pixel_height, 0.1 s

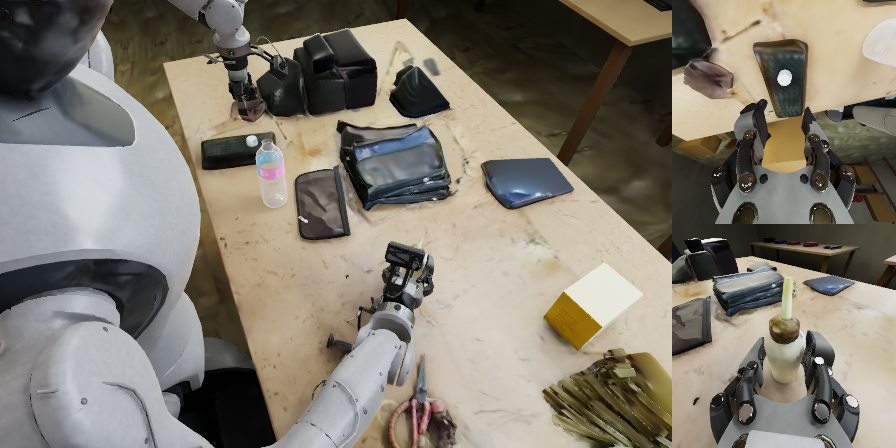R 166 759 524, 36 10 93, 93 -1 -36, 51. L -236 674 941, 0 100 0, 9 0 -100, 44. Camera 831, 0 78 63, 100 0 0

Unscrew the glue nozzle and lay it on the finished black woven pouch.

R415251096500500500483 L245100181500508500501
